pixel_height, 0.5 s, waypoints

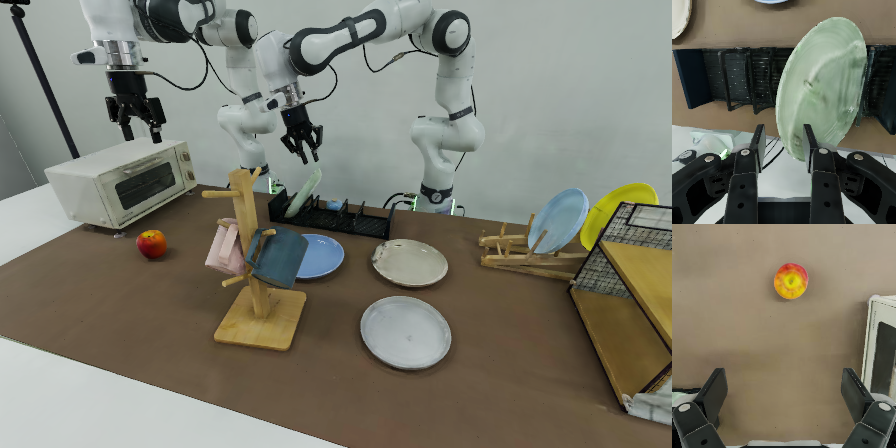R -481 221 781, 0 100 -6, -94 3 33, 88. L -79 319 943, 30 95 -6, -91 31 29, 35. Camera 529, 0 51 86, 100 0 0

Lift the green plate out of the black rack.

R144142308 L312162202496500495499
